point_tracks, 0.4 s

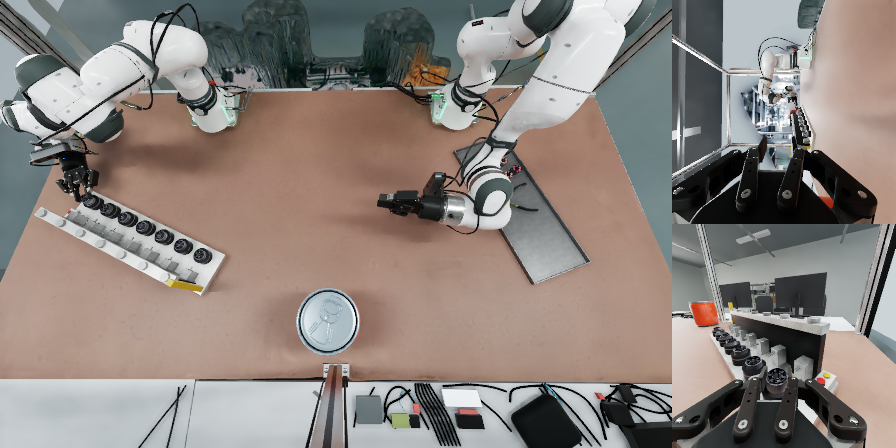R -938 -99 966, 36 93 -10, -93 35 -10, 36. L 137 -70 779, -99 -15 7, 2 33 94, 43. Camera 943, -2 -33 -94
0: (75.3, 168.1, 0.979)
1: (91.3, 194.9, 0.969)
2: (75.9, 199.9, 0.964)
10: (422.2, 206.5, 0.770)
11: (380.2, 204.9, 0.808)
12: (383.4, 196.2, 0.749)

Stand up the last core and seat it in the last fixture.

0: (77.8, 169.4, 0.989)
1: (88.9, 197.5, 0.978)
2: (83.3, 199.3, 0.976)
10: (422.1, 206.6, 0.771)
11: (380.2, 205.1, 0.809)
12: (383.4, 196.2, 0.749)
